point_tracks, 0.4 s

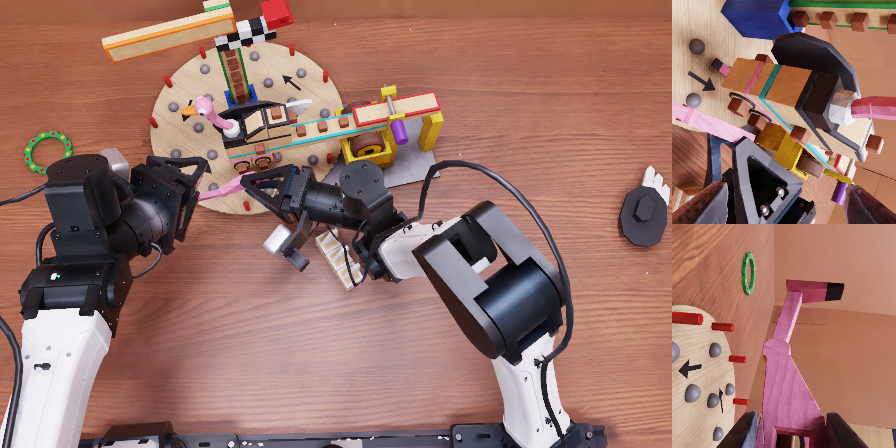R -121 -56 837, -96 -24 17, -10 -29 -95, 28. L -181 -55 736, 40 -49 78, 30 -73 -61, 49. Camera 895, 1 -33 -95
0: (331.6, 205.0, 0.817)
1: (257.2, 191.7, 0.860)
2: (249.5, 180.3, 0.815)
10: (132.1, 227.1, 0.643)
11: (199.5, 159.9, 0.714)
12: (191.6, 201.8, 0.757)

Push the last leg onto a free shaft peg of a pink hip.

0: (323.0, 206.5, 0.821)
1: (247.2, 191.4, 0.852)
2: (243.7, 186.5, 0.834)
10: (132.1, 226.9, 0.643)
11: (199.5, 159.9, 0.715)
12: (191.5, 201.8, 0.757)
